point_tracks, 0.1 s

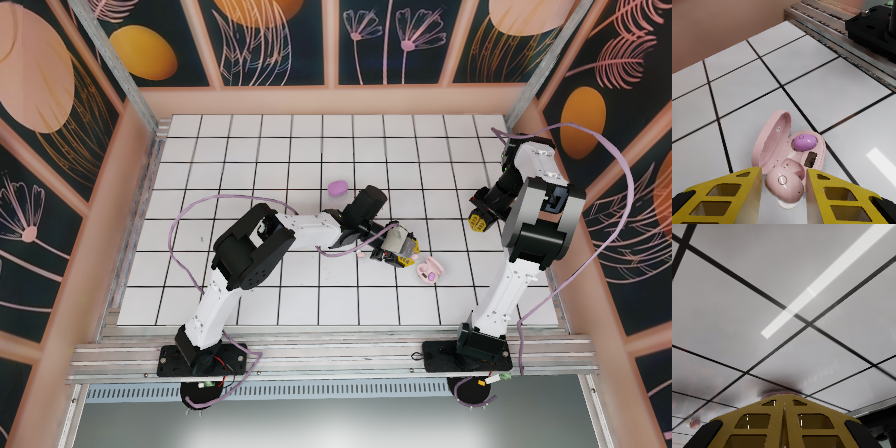R 358 7 990, -29 67 68, 65 66 -37, 0. L 187 78 954, 86 47 19, -43 88 -20, 19. Camera 953, 0 -48 -88
0: (504.1, 192.5, 0.908)
1: (473.5, 224.3, 0.993)
2: (479.7, 229.5, 0.986)
10: (370.9, 233.3, 0.932)
11: (409.1, 263.1, 0.951)
12: (415.3, 248.7, 0.958)

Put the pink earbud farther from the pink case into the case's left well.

0: (504.2, 192.6, 0.908)
1: (473.4, 224.3, 0.993)
2: (479.6, 229.5, 0.986)
10: (373.2, 234.4, 0.931)
11: (411.6, 263.5, 0.951)
12: (417.2, 250.5, 0.959)
